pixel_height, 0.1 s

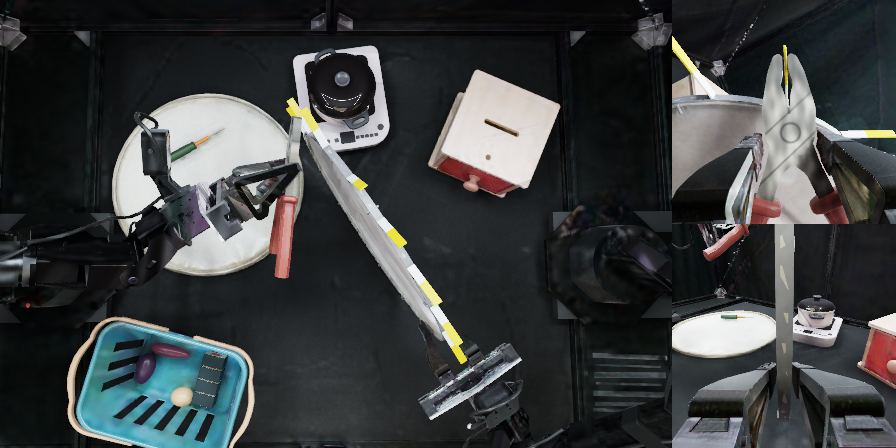R 147 708 -82, -53 15 83, 84 -2 54, 10. L -51 556 114, 85 -1 53, 21 -91 -36, 33. Camera 857, 1 100 9, 100 -1 0

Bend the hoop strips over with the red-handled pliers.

R430324149500500500490 L289167302500500500467
